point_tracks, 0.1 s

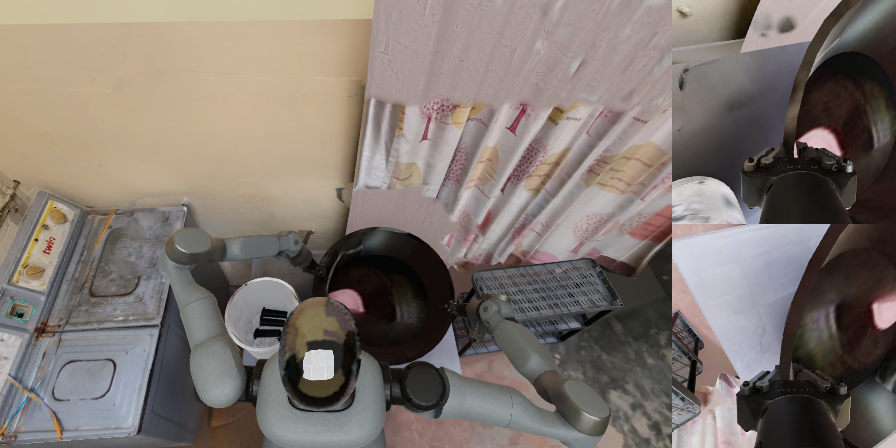R 398 315 1416, -33 13 93, -88 -41 -25, 13. L -39 214 1473, 43 49 76, 86 3 -51, 12. Camera 1560, 2 -56 -83
0: (462.2, 310.2, 1.304)
1: (445.2, 309.1, 1.420)
2: (438.2, 306.1, 1.412)
10: (311.4, 265.9, 1.382)
11: (329.5, 278.9, 1.465)
12: (322.5, 278.1, 1.481)

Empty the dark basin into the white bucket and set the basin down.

0: (462.1, 313.5, 1.310)
1: (443.7, 312.3, 1.424)
2: (439.5, 310.4, 1.419)
10: (312.2, 268.4, 1.392)
11: (328.7, 281.8, 1.476)
12: (324.4, 281.2, 1.486)
